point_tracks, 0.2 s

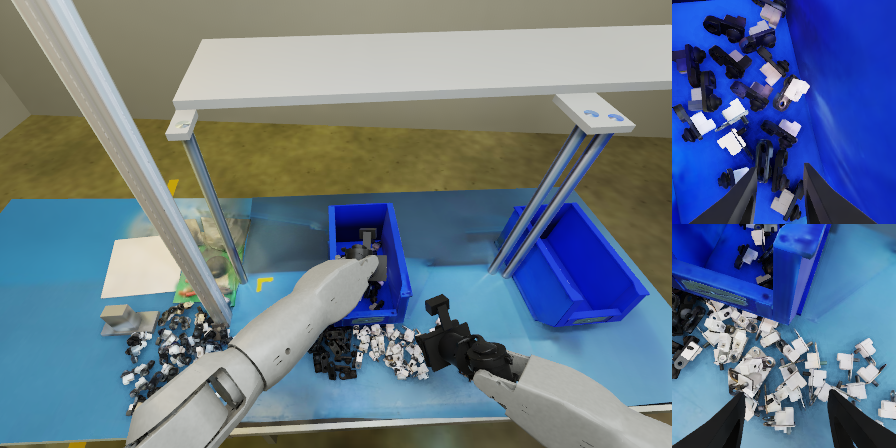R 211 254 755, -24 6 97, 93 -29 24, 51. L 99 130 933, 24 21 95, 97 0 -25, 29. Base. Camera 909, 0 -66 -75
0: (460.1, 351.8, 0.639)
1: (415.1, 341.3, 0.747)
2: (441.7, 329.9, 0.764)
10: (364.5, 266.5, 0.819)
11: (379.9, 270.6, 0.927)
12: (362.7, 270.0, 0.939)
base: (0.000, 0.000, 0.000)

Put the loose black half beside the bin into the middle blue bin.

0: (460.1, 351.7, 0.639)
1: (415.1, 341.2, 0.747)
2: (441.8, 329.7, 0.764)
10: (364.9, 264.8, 0.779)
11: (380.8, 266.7, 0.889)
12: (362.7, 265.5, 0.901)
